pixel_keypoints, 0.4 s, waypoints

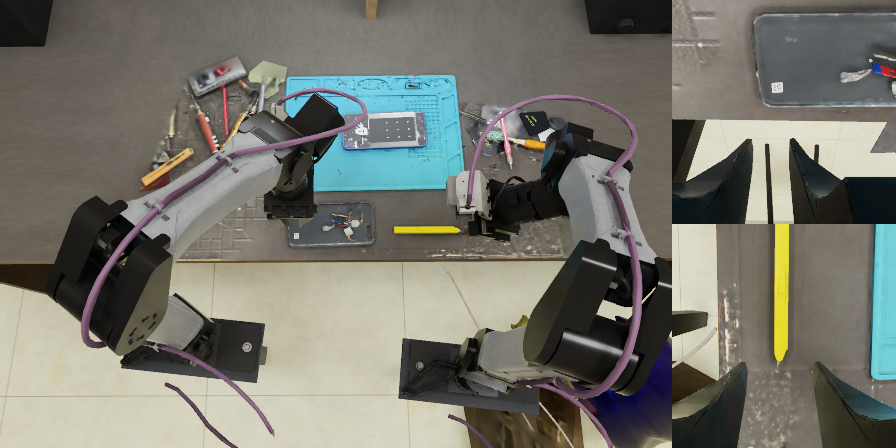R 215 -6 826, -68 16 72, -1 -98 21, 40. L -73 -10 832, -2 19 98, 100 0 2, 22. Camera 875, -1 -27 -96

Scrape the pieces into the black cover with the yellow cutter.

R701472489631519490629460489 L452461483474482486445483487
